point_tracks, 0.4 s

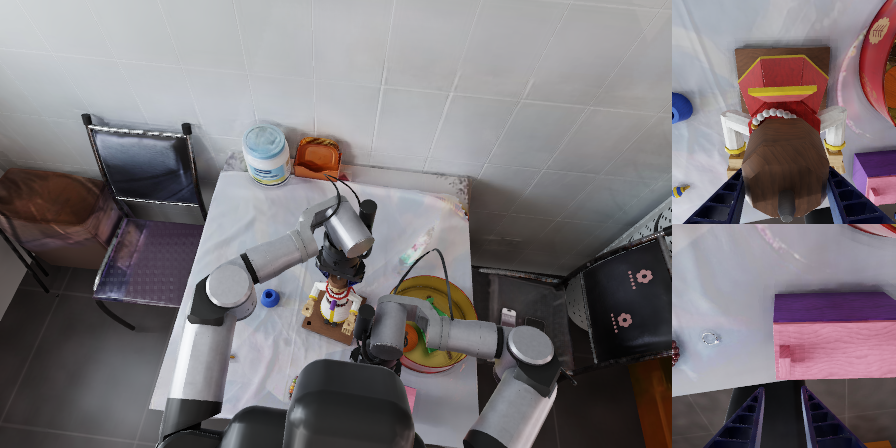R 90 398 1072, -7 62 78, 96 25 -12, 29. L 8 147 1096, -2 48 87, 94 32 -15, 55. Camera 1264, 2 -49 -87
0: (378.0, 362.7, 0.978)
1: (361.9, 376.9, 1.075)
2: (380.5, 382.5, 1.069)
10: (340.3, 261.5, 0.991)
11: (352.5, 285.0, 1.090)
12: (325.6, 275.4, 1.101)

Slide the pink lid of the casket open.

0: (376.6, 368.5, 0.999)
1: (361.2, 382.5, 1.094)
2: (379.1, 387.9, 1.089)
10: (340.8, 258.4, 0.974)
11: (356.0, 283.7, 1.072)
12: (323.1, 271.9, 1.086)
